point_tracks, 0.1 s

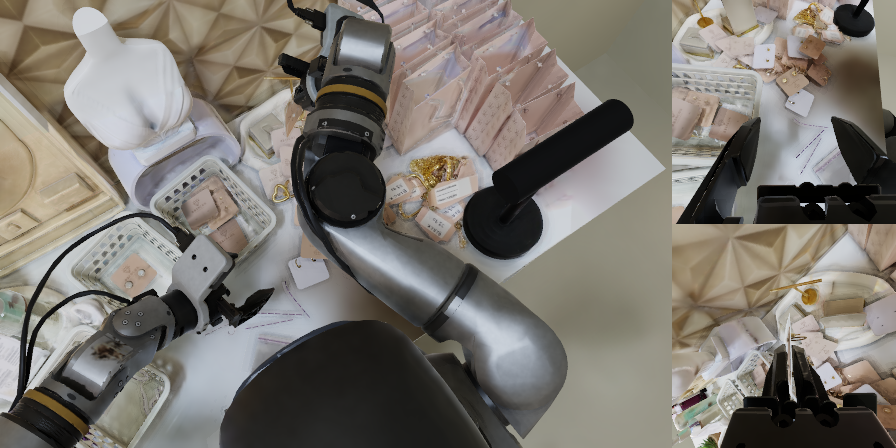R -45 -164 674, -43 -5 90, 88 22 43, 5. L -112 66 660, 58 -29 76, 73 60 -32, 64. Camera 743, 0 -34 -94
0: (341.3, 79.5, 0.566)
1: (292.5, 94.6, 0.669)
2: (309.7, 100.7, 0.680)
10: (171.0, 316.1, 0.569)
11: (271.2, 297.2, 0.647)
12: (226.3, 255.1, 0.674)

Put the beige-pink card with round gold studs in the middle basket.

0: (359.1, 63.6, 0.549)
1: (318.7, 76.6, 0.659)
2: (332.9, 82.3, 0.666)
10: (200.8, 324.0, 0.575)
11: (295.5, 296.8, 0.653)
12: (248.3, 256.6, 0.676)
